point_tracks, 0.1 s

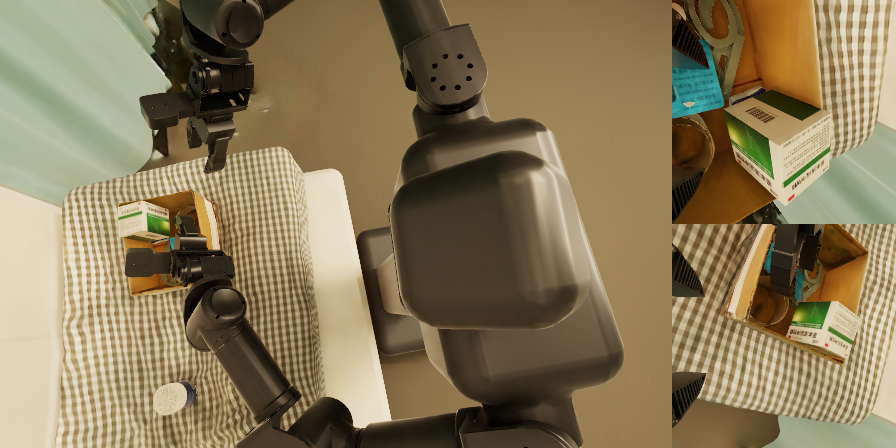R -285 -142 776, -42 45 78, -53 -83 19, 61. L -376 34 857, -57 -24 79, 17 -97 -17, 79. Camera 953, 0 -22 -97
0: (211.5, 119.8, 0.682)
1: (211.6, 172.8, 0.769)
2: (194.3, 143.0, 0.784)
10: (189.8, 253.4, 0.763)
11: (179.0, 217.9, 0.849)
12: (175.0, 258.1, 0.865)

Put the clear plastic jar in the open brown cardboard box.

0: (211.5, 119.7, 0.682)
1: (211.6, 172.9, 0.769)
2: (194.1, 142.9, 0.784)
10: (176.3, 261.6, 0.720)
11: (168.6, 223.0, 0.808)
12: (161.9, 264.9, 0.823)
